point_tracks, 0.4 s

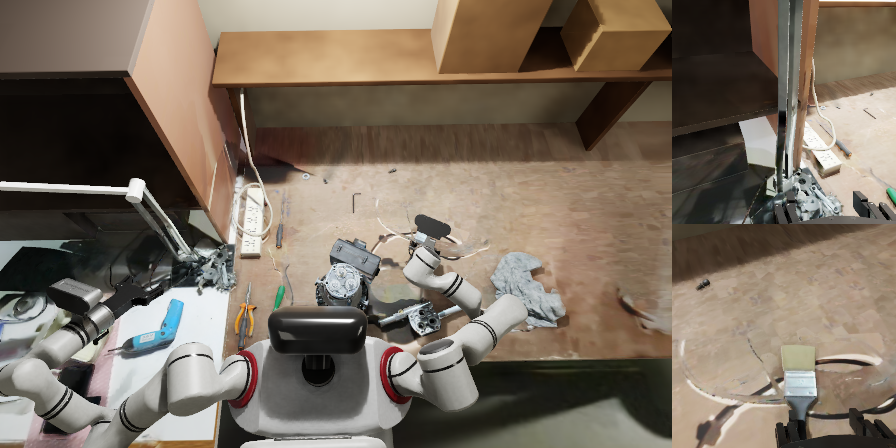R 278 74 1258, 22 -7 97, 91 36 -18, 57. L -458 142 985, 29 -39 87, 94 31 -18, 63. Camera 1204, -1 -46 -89
0: (424.5, 252.8, 1.141)
1: (413.1, 243.0, 1.265)
2: (436.5, 252.1, 1.251)
10: (110.8, 310.0, 0.881)
11: (163.6, 287.4, 0.978)
12: (134.8, 276.2, 0.993)

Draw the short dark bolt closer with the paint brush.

0: (417.2, 264.0, 1.128)
1: (406.4, 253.3, 1.252)
2: (429.7, 262.4, 1.238)
